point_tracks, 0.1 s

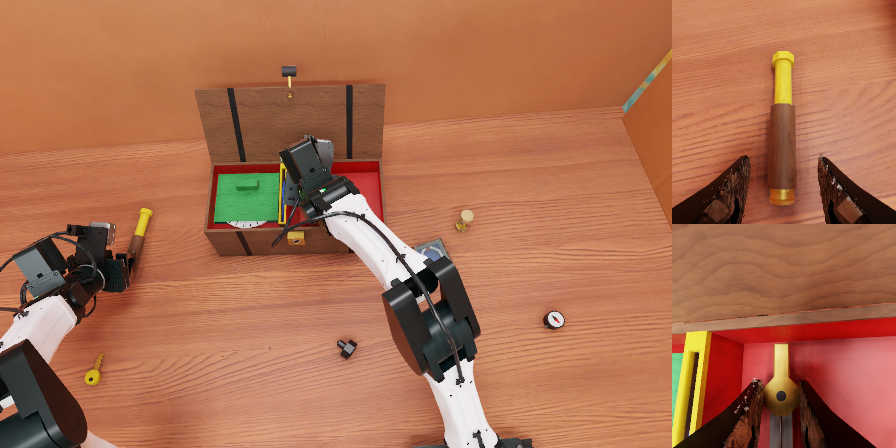R -60 -82 923, -19 -21 96, 98 8 21, 22. L -440 67 910, 7 -32 94, 100 7 -5, 49. Camera 909, -1 -43 -90
0: (315.2, 192.8, 0.808)
1: (297.0, 183.5, 0.918)
2: (317.0, 185.5, 0.927)
10: (84.4, 282.9, 0.796)
11: (136.7, 258.1, 0.908)
12: (103.5, 255.4, 0.911)

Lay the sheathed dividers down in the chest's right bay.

0: (315.8, 194.9, 0.810)
1: (303.0, 186.5, 0.923)
2: (312.6, 187.4, 0.927)
10: (84.3, 283.0, 0.796)
11: (136.7, 258.2, 0.908)
12: (103.3, 255.5, 0.911)
